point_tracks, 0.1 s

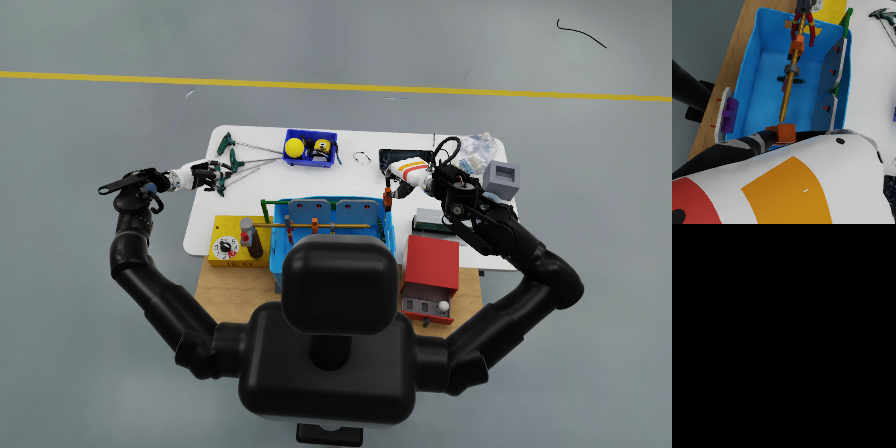R 132 -80 1026, -58 44 68, -20 -89 41, 13, tips -40 132 183, -44 170 202, -47 126 145, -65 132 133, -87 137 128. L -304 -153 1176, 98 -17 12, -19 -45 87, 29, tips 36 105 197, 39 170 208, 41 119 149, 61 124 139, 84 127 136. Camera 1284, 2 -50 -87
0: (423.3, 166.3, 0.944)
1: (390.2, 197.9, 1.019)
2: (386.9, 186.6, 1.032)
3: (-0.040, 0.132, 0.183)
4: (-0.044, 0.170, 0.202)
5: (-0.047, 0.126, 0.145)
6: (-0.065, 0.132, 0.133)
7: (-0.087, 0.137, 0.128)
10: (187.4, 177.2, 1.161)
11: (230.4, 167.9, 1.197)
12: (229.8, 173.7, 1.154)
13: (0.036, 0.105, 0.197)
14: (0.039, 0.170, 0.208)
15: (0.041, 0.119, 0.149)
16: (0.061, 0.124, 0.139)
17: (0.084, 0.127, 0.136)

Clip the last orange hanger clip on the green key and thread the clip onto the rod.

0: (422.9, 166.1, 0.958)
1: (388.8, 195.3, 1.033)
2: (387.3, 188.7, 1.043)
4: (-0.044, 0.169, 0.202)
10: (187.9, 177.0, 1.162)
11: (231.0, 167.4, 1.200)
12: (230.2, 174.0, 1.152)
13: (0.036, 0.106, 0.197)
